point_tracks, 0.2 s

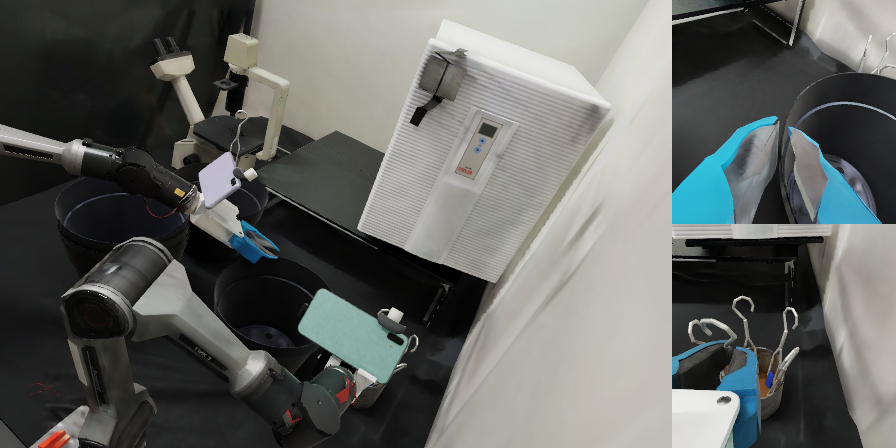R 59 224 812, 38 -4 92, 84 44 -32, 5. L -129 64 934, 70 49 52, 31 45 -84, 1. Camera 775, 28 -79 -55
0: (344.6, 372.4, 0.701)
1: (362.9, 345.6, 0.816)
2: (374.9, 353.0, 0.808)
10: (225.0, 226.6, 0.872)
11: (274.2, 257.7, 0.925)
12: (272.3, 252.4, 0.943)

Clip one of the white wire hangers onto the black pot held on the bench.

0: (350.4, 353.1, 0.682)
1: (370.5, 332.6, 0.796)
2: (380.4, 338.6, 0.789)
10: (225.0, 226.7, 0.872)
11: (274.2, 257.5, 0.926)
12: (272.3, 252.6, 0.942)
